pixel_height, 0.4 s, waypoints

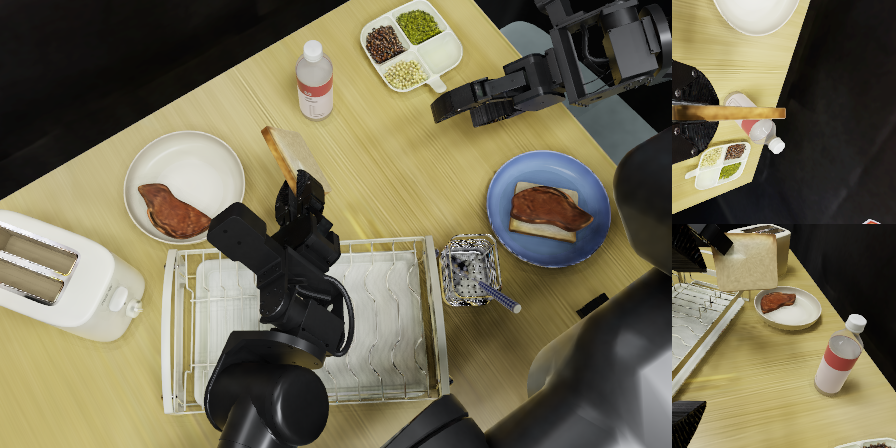R 155 794 403, -74 67 -5, 63 72 30, 105. L -50 798 308, -6 51 86, 76 -53 37, 9. Camera 1056, 0 95 30, 100 0 0

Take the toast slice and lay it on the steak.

R447119262500500500499 L377166245514522489499
